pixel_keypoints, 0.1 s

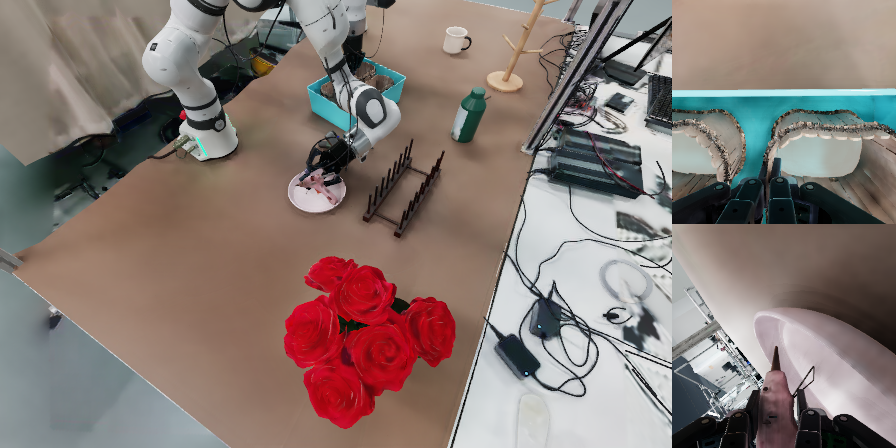R -90 -131 992, -78 63 3, 58 69 43, 33. L 63 -582 1263, 3 57 82, 71 -59 39, 4. Camera 776, -2 -58 -81

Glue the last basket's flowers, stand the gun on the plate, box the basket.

R501402502469435510474442496 L516236500517281498515283502
